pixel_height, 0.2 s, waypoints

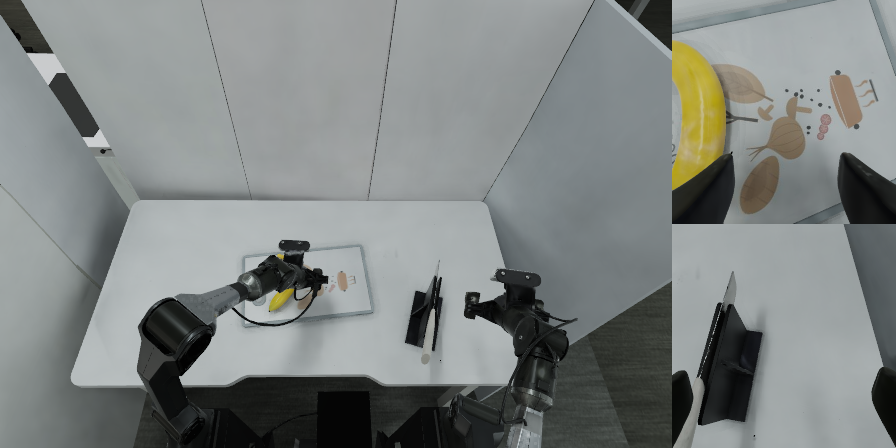R 349 777 345, 7 77 64, 99 0 -12, 99. L -59 941 477, 25 89 39, 96 -19 -18, 59. Camera 1050, 1 82 57, 100 -2 0

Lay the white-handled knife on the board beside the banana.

R494301272500500500501 L318285124508499481501
